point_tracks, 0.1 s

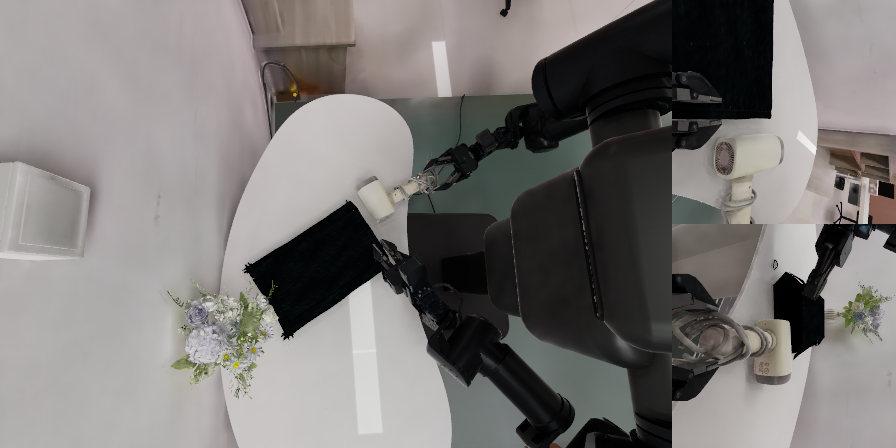R 274 -127 891, -84 50 23, -48 -86 15, 50. L 116 62 801, -47 -63 62, 84 -54 9, 17. Camera 894, 0 -18 -98
0: (470.5, 156.6, 0.864)
1: (437.9, 190.0, 0.885)
2: (425.1, 169.5, 0.896)
10: (409.8, 282.8, 0.726)
11: (386.9, 244.2, 0.803)
12: (375.1, 252.1, 0.799)

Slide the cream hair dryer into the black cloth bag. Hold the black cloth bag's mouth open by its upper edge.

0: (471.6, 162.1, 0.860)
1: (435.2, 189.6, 0.884)
2: (429.8, 181.1, 0.889)
10: (404.7, 280.6, 0.724)
11: (380.2, 243.1, 0.798)
12: (373.6, 247.2, 0.796)
